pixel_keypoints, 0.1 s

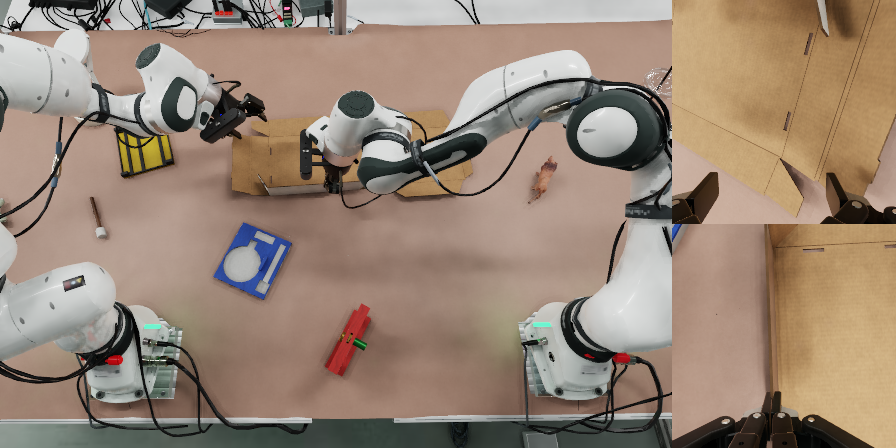R -22 -111 1095, -20 35 92, -4 -94 35, 4. L -234 -272 1122, 43 21 87, -84 45 31, 89. Camera 1037, -1 -34 -94

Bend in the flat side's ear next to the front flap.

R501409500492444501492437499 L389311523405353522433324516
